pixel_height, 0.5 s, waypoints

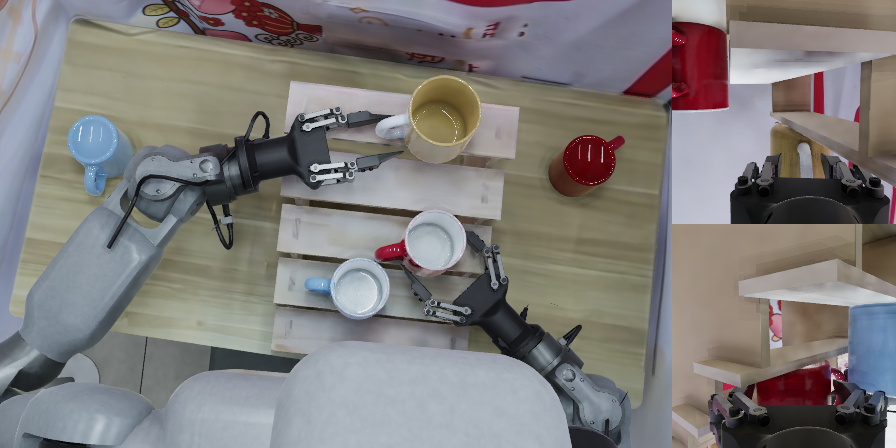R 125 1126 152, -68 1 73, -73 0 -68, 89. L 67 1005 272, 98 -1 19, -19 0 98, 46. Camera 1320, 0 99 16, 100 0 0

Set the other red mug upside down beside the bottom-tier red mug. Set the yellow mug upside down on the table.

R426243196500501500449 L391136316500500500454
